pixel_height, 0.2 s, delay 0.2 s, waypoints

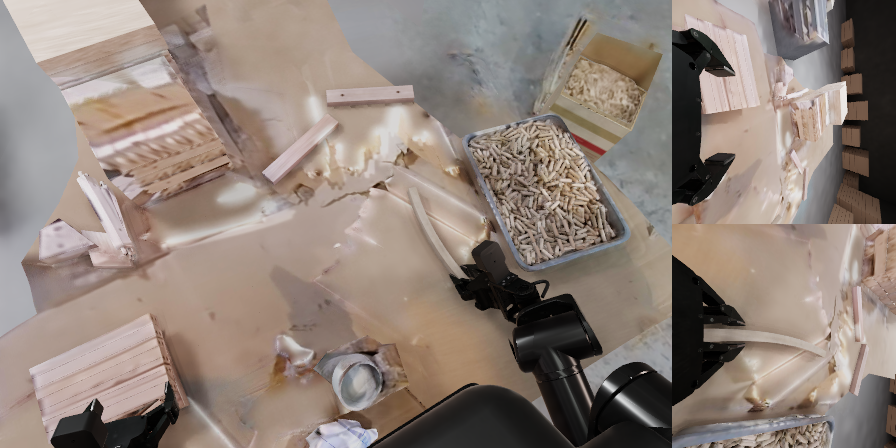R 289 987 248, -36 80 49, 81 0 59, 28. L -329 768 4, -18 59 79, 98 0 22, 107. Camera 1015, 0 93 36, 100 0 0

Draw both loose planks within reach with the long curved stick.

R466281020530499522501
